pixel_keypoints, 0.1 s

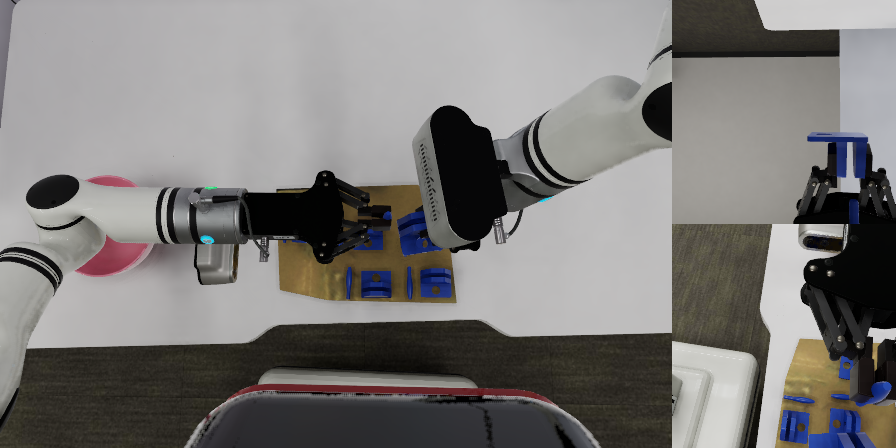R 101 -4 608, -31 24 92, -15 -97 20, 19. L 44 -6 567, 100 1 -6, 3 -97 24, 8. Camera 861, -5 -21 -98

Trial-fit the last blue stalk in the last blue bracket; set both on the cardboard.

R648446502591515504586488497 L450497505568481494568509499
